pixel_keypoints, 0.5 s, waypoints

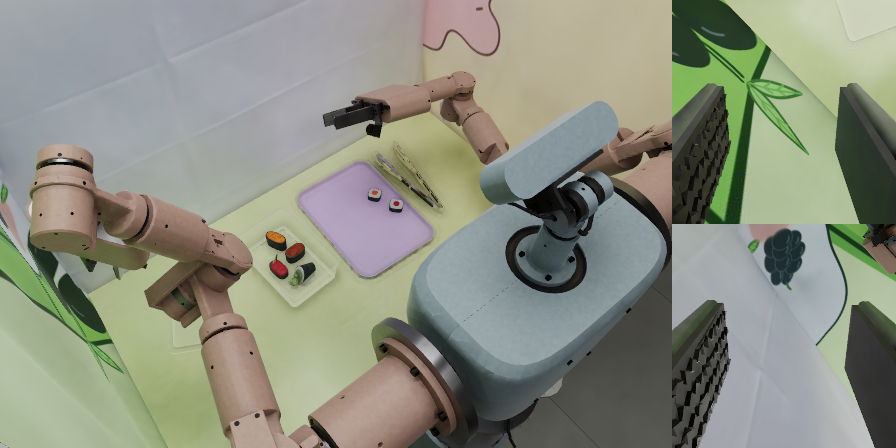R -2 -209 1237, -87 32 -37, 46 24 -86, 40. L -359 66 961, -19 41 89, 96 28 8, 37. Camera 1180, 0 -57 -82

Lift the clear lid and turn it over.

R549323500493344498505348502 L309581682324642646311609669
